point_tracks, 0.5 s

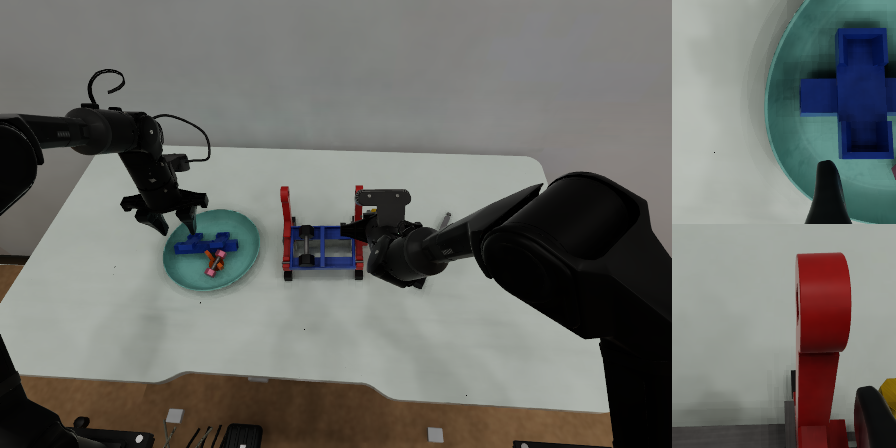R 78 -14 698, -1 -32 95, 100 -1 1, 16. L -304 7 684, 0 66 75, 100 -5 4, 47. Camera 658, 0 -58 -82
0: (384.1, 238.3, 0.585)
1: (366.3, 216.9, 0.698)
2: (384.4, 216.7, 0.699)
10: (154.9, 181.0, 0.593)
11: (196.5, 226.6, 0.685)
12: (161.5, 228.3, 0.682)

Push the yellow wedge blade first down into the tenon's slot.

0: (381.8, 242.6, 0.592)
1: (368.9, 220.4, 0.706)
2: (378.9, 220.3, 0.706)
10: (154.9, 180.9, 0.594)
11: (196.5, 226.5, 0.685)
12: (161.6, 228.2, 0.683)
